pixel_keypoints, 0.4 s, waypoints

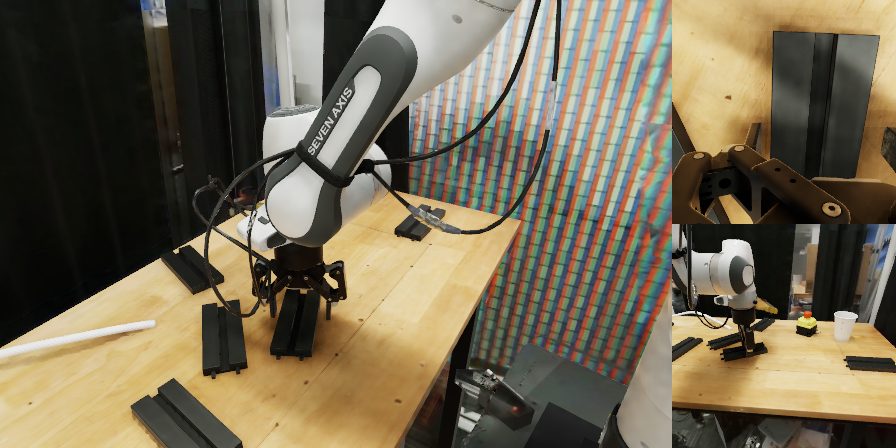R -58 154 765, 0 88 47, 100 3 -6, 88. Camera 508, 0 -88 -47

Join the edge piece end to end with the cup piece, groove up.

R460544504444634502483636505
